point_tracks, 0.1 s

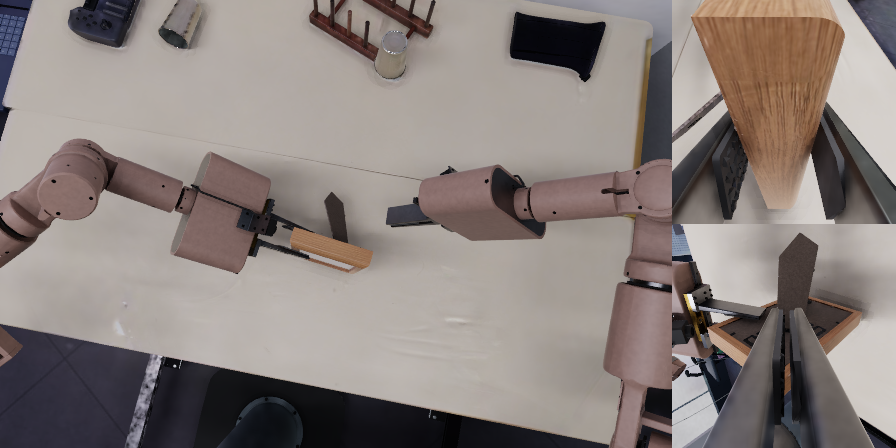R 88 -10 705, -71 7 70, 68 30 67, 2. L -52 31 763, 82 33 47, -29 94 -16, 28. Camera 895, -1 -17 -99
0: (472.9, 209.0, 0.621)
1: (392.4, 214.4, 0.698)
2: (401.6, 219.2, 0.712)
10: (231.9, 217.6, 0.707)
11: (298.1, 258.5, 0.759)
12: (307.4, 229.2, 0.767)

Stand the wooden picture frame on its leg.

0: (476.4, 208.8, 0.617)
1: (395.2, 214.3, 0.694)
2: (404.1, 218.9, 0.708)
10: (230.5, 214.6, 0.713)
11: (300.1, 246.8, 0.764)
12: (303.4, 234.7, 0.769)
